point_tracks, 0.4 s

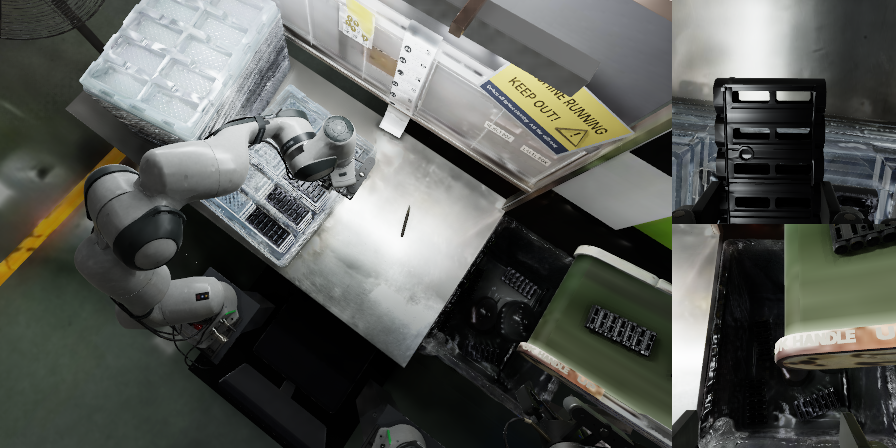R 470 390 782, 29 -20 93, 80 59 -13, 89. L 4 -144 1119, 0 20 98, -55 82 -17, 65. Camera 1243, 0 -22 -98
0: (560.7, 437.8, 0.670)
1: (523.3, 380.9, 0.789)
2: (565.5, 412.4, 0.775)
10: (337.4, 165.7, 1.001)
11: (330.0, 189.9, 1.111)
12: (344.3, 168.9, 1.126)

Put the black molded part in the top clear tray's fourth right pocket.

10: (322.5, 141.9, 1.030)
11: (319.5, 163.2, 1.143)
12: (328.1, 153.3, 1.151)
